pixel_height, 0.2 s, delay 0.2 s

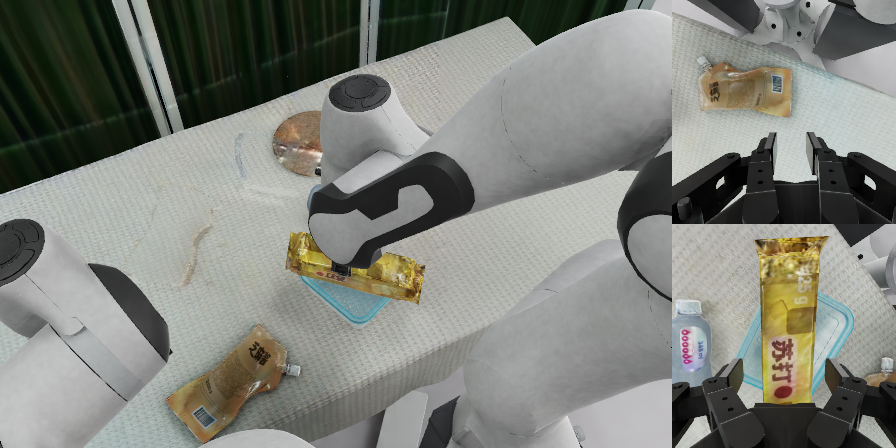R 23 853 525, -1 100 0, -27 0 -96, 72. L -250 787 303, 6 100 7, -68 9 -73, 27. Camera 981, 0 83 55, 100 0 0

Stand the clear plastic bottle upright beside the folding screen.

R345196142491503503501 L135373194500500500501
